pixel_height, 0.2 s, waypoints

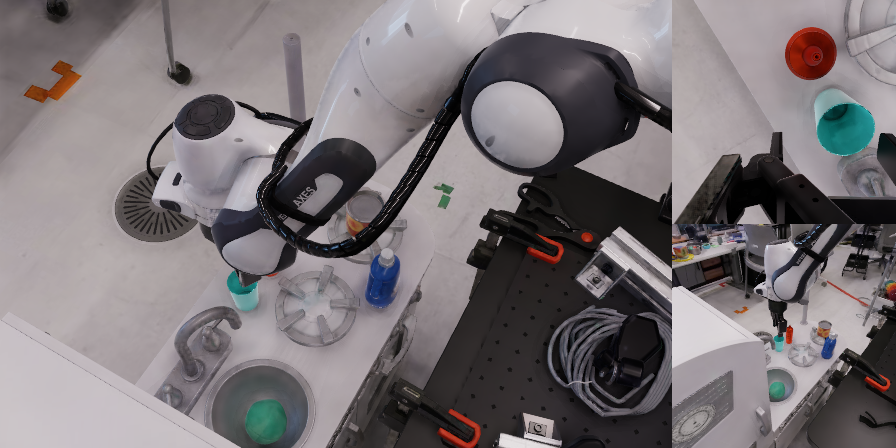R -153 957 534, -2 100 1, 51 2 -86, 69. Camera 1059, 0 85 53, 100 0 0

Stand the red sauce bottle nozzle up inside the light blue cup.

R258229147498500498491
